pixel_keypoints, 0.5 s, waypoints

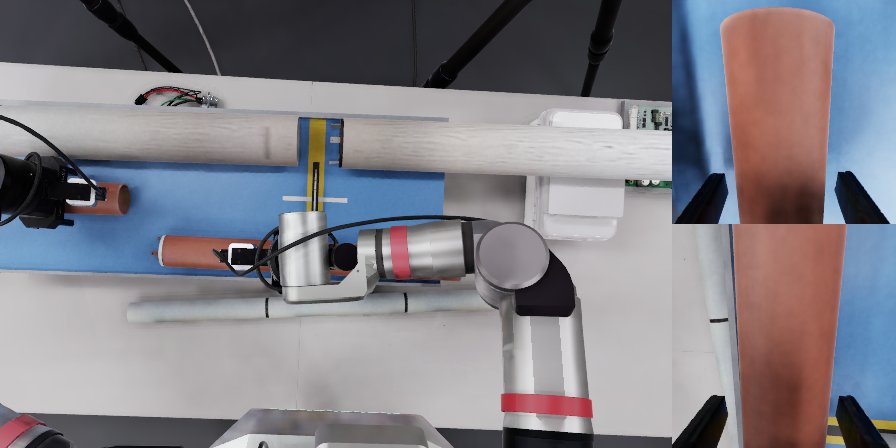R -82 61 921, -18 6 98, 4 -100 7, 77. L -479 -48 914, 13 8 99, -3 100 -7, 77. Camera 1095, 2 2 -100

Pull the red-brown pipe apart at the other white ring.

R462554453453597459456508460 L167445440220507448224417449
